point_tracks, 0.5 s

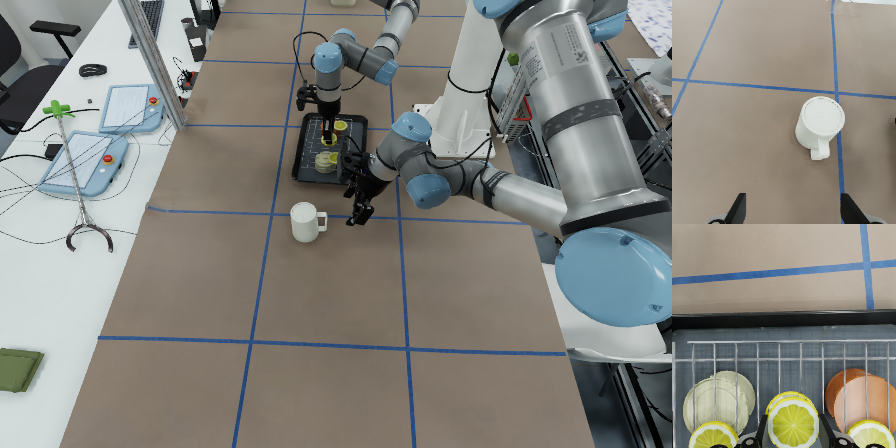R -22 -299 1349, 1 56 83, 11 -82 56, 51. L 30 -35 1030, -42 53 74, -5 -82 56, 87. Camera 1008, 0 -56 -83
0: (328.9, 108.5, 1.250)
1: (328.4, 143.9, 1.329)
2: (330.9, 129.5, 1.369)
10: (369.7, 182.9, 0.941)
11: (346.3, 194.6, 1.060)
12: (348.9, 227.7, 1.000)

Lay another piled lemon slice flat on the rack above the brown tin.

0: (323.4, 92.2, 1.269)
1: (323.4, 126.3, 1.354)
2: (325.2, 116.0, 1.383)
10: (369.7, 182.9, 0.942)
11: (346.3, 194.6, 1.060)
12: (349.0, 227.8, 1.000)
